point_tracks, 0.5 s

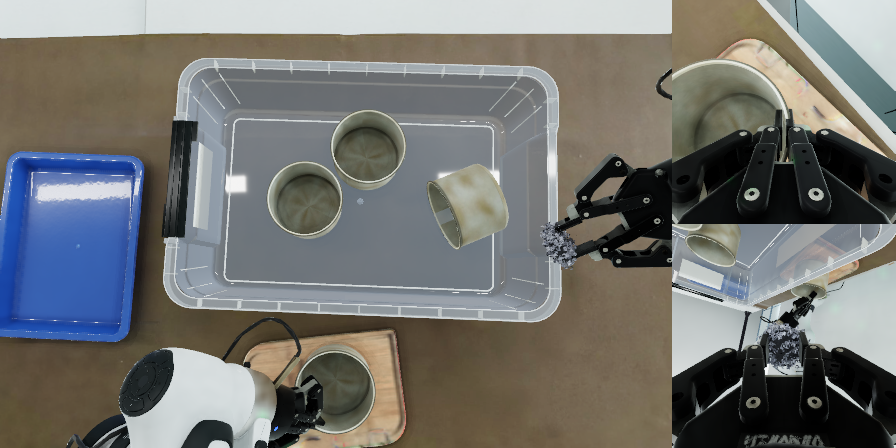R 267 20 546, -79 43 44, 51 86 8, 33. L -32 312 742, 47 44 76, -63 78 -6, 6. Camera 861, -2 -11 -99
0: (679.5, 193.5, 0.493)
1: (554.2, 221.2, 0.544)
2: (575.8, 260.2, 0.548)
10: (271.8, 411.0, 0.651)
11: (310.5, 427.9, 0.741)
12: (320.8, 414.8, 0.743)

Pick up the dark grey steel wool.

0: (679.6, 194.2, 0.492)
1: (560.8, 234.0, 0.545)
2: (568.9, 248.7, 0.546)
10: (271.8, 410.3, 0.651)
11: (305.9, 433.9, 0.741)
12: (325.7, 408.7, 0.744)
